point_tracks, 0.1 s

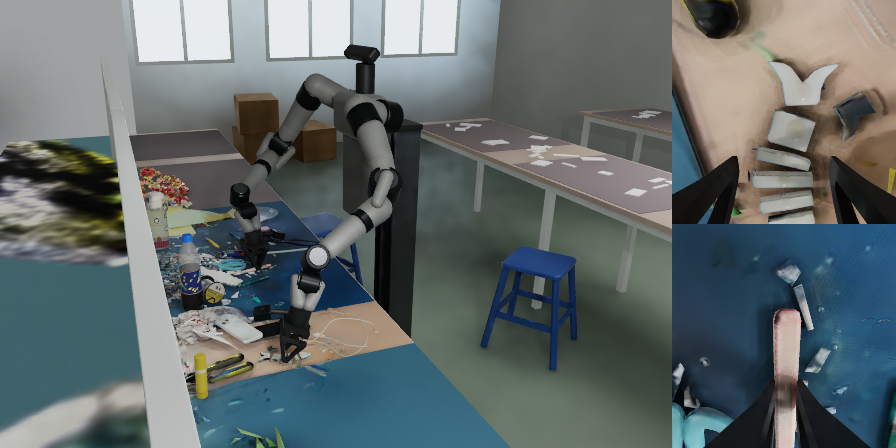R -264 141 2022, 7 92 38, 55 29 -78, 13. L -126 322 1517, -32 90 30, -9 -34 93, 57. Base. Camera 842, 0 -94 -34
0: (252.9, 233.3, 1.976)
1: (255.0, 264.4, 2.035)
2: (259.4, 267.7, 2.009)
10: (300.3, 311.2, 1.481)
11: (285.5, 344.0, 1.553)
12: (285.9, 360.5, 1.481)
base: (0.000, 0.000, 0.000)

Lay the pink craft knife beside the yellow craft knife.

0: (254.8, 228.6, 1.972)
1: (257.9, 260.1, 2.029)
2: (261.5, 262.7, 2.008)
10: (298.9, 304.7, 1.475)
11: (283.7, 337.4, 1.547)
12: (284.0, 354.0, 1.476)
base: (0.000, 0.000, -0.001)
